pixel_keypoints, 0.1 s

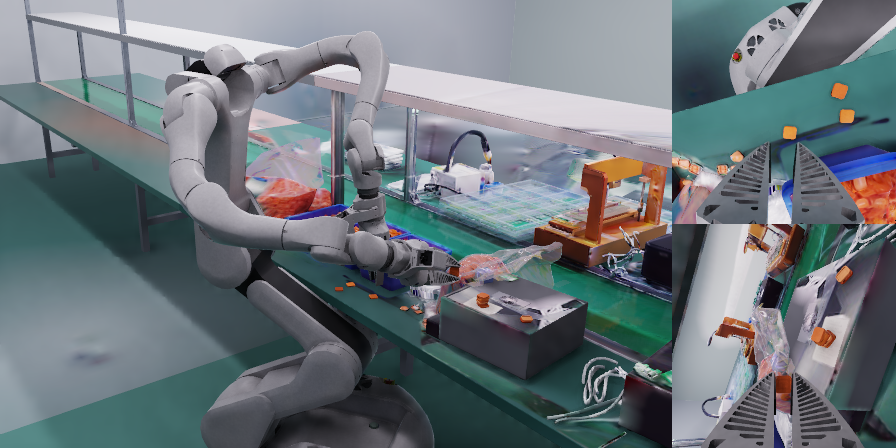R 275 111 1675, 72 18 67, -9 98 -17, 21. L 109 145 1951, 11 92 38, -33 -32 89, 32. Camera 869, 0 -94 -34

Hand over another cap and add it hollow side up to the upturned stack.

R614544478646564476646584469 L533535510534587511541600507
